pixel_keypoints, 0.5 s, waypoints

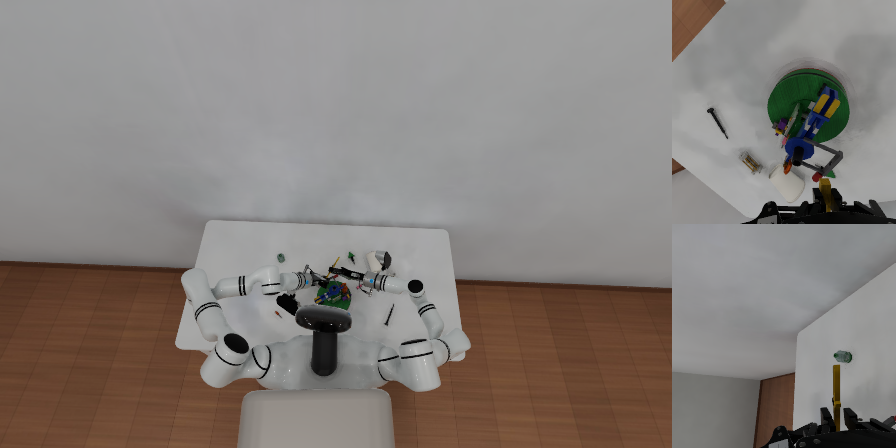R -12 179 1350, -89 -16 43, 36 35 87, 18. L -39 211 1342, 49 10 87, -78 -40 48, 11. Camera 1473, 1 -50 -86

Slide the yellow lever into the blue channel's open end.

R523579502494568509496569497 L473584501488580498492584502
